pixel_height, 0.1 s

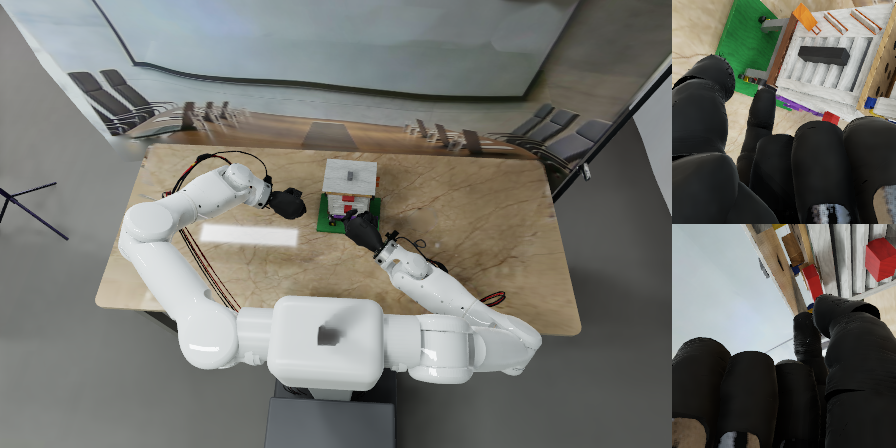R 45 1071 601, -33 58 74, 62 72 -29, 6, tips 16 -137 181, 15 -153 182, -3 -130 114, 11 -124 105, 25 -126 96. L -142 1128 673, 7 85 52, 96 8 -27, 24, tips -14 140 200, -13 162 187, -25 138 99, -4 131 97, 12 130 94. Camera 1308, -1 88 47, 100 1 0

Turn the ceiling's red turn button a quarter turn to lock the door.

R354214235505501514507t499501501i500499501l500500500 L296204180500500500502t500500500i500500500
